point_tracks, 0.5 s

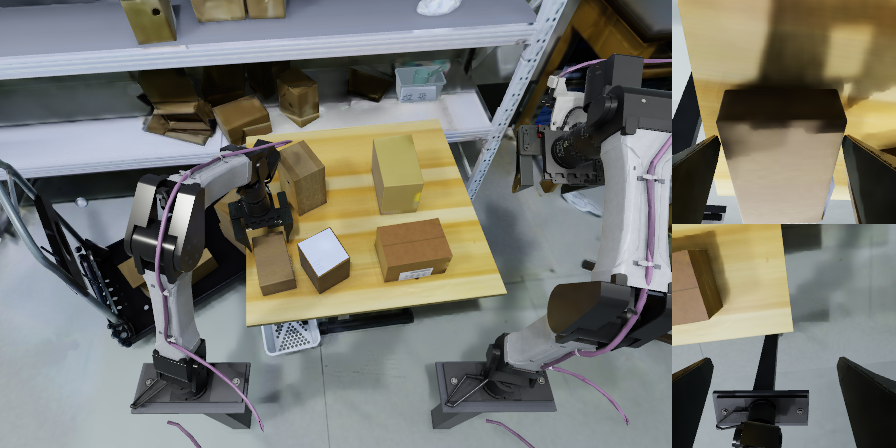R 372 -71 711, -1 11 99, 100 1 0, 87. L -166 41 951, 3 55 83, 96 -25 13, 87. Camera 849, 0 -55 -84
0: (581.9, 168.8, 0.592)
1: (511.0, 184.8, 0.711)
2: (569.6, 185.5, 0.712)
10: (258.4, 212.3, 0.852)
11: (289.4, 235.3, 0.959)
12: (246.2, 246.4, 0.944)

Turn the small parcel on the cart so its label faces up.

0: (582.0, 168.7, 0.592)
1: (511.0, 184.7, 0.711)
2: (569.7, 185.4, 0.711)
10: (261.2, 214.5, 0.872)
11: (290.2, 239.7, 0.975)
12: (248.5, 249.7, 0.960)
